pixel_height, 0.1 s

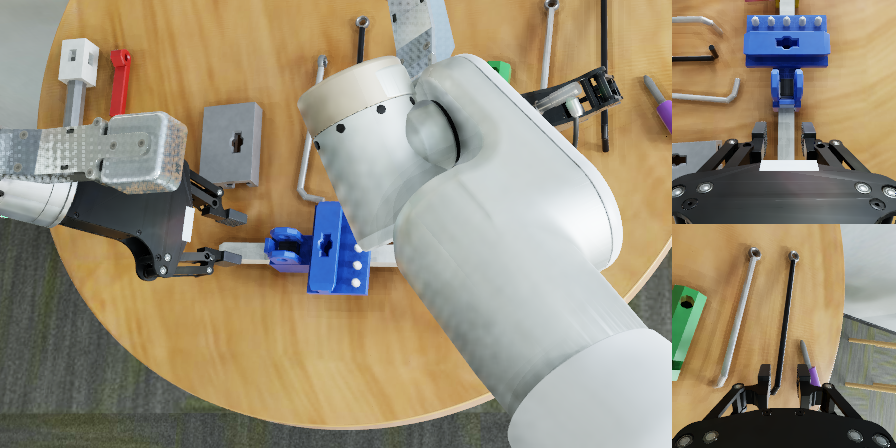R -15 665 296, 40 81 43, 86 -49 13, 20. L -293 661 220, 50 86 -4, -9 0 -100, 25. Camera 715, -28 91 31, 96 29 0

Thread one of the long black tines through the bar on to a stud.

R590105044500500500499 L222237054500500500501
